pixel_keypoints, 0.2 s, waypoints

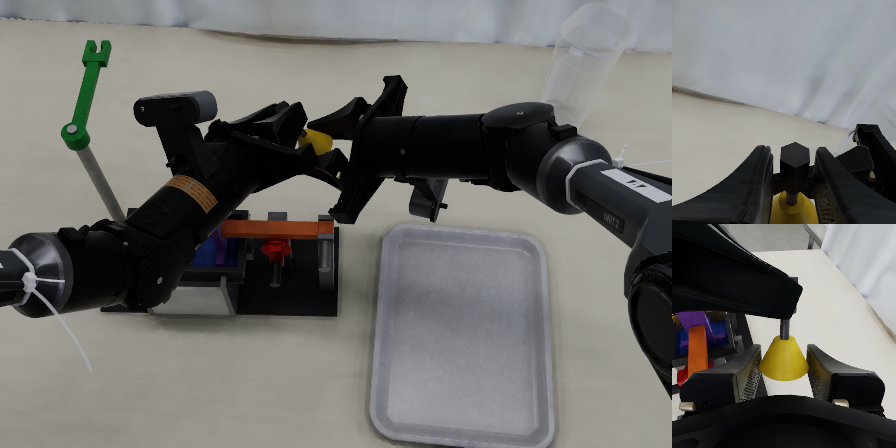R -22 -78 717, -80 -6 60, 35 -85 39, 39. L -52 -104 675, 51 -62 60, 79 6 -61, 22. Camera 743, 0 -50 -86

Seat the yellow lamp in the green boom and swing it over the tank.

R580385500471415502487361496 L372448500456340509440341490
